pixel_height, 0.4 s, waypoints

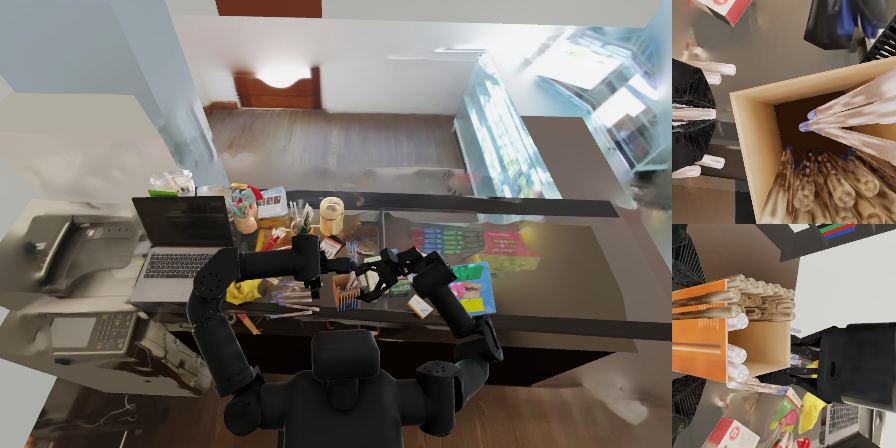R 76 1121 503, -83 52 -20, -22 2 97, 72. L -50 1172 510, 6 100 -2, 4 -2 -100, 10. Camera 1206, 1 82 57, 100 -2 0

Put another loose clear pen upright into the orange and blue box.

R352289085500500500492 L327277153503490462495
